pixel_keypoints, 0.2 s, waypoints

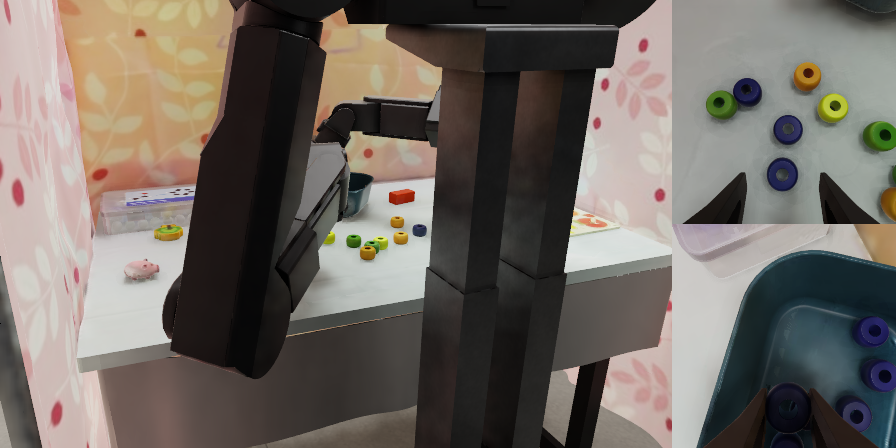R -71 -93 1203, -54 78 31, 7 -33 94, 26. L -48 -2 949, -14 51 85, 97 -8 21, 46. Camera 391, 1 -94 -34

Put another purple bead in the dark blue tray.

R496361502466431509468426497 L480452511491509509452515506
